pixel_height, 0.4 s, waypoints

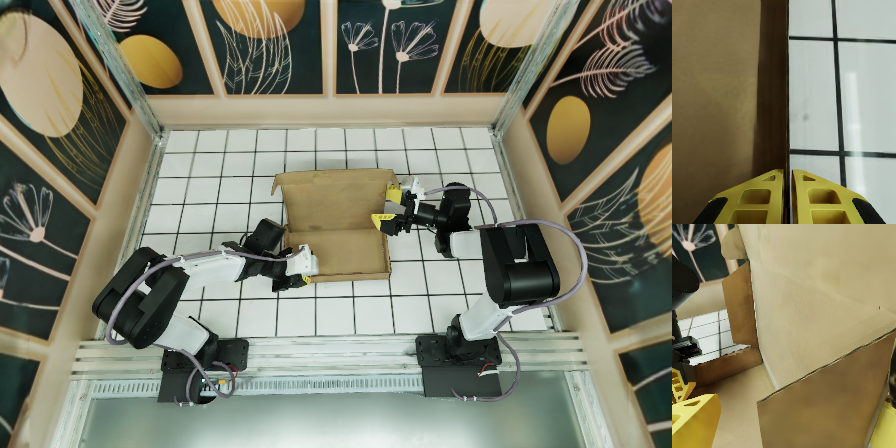R 118 783 493, -95 9 30, 31 13 94, 77. L -68 912 348, 67 74 2, 5 -2 -100, 2. Camera 951, 1 87 49, 100 -1 0

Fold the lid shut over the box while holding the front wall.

R380214166530496492495 L306277039501499501498
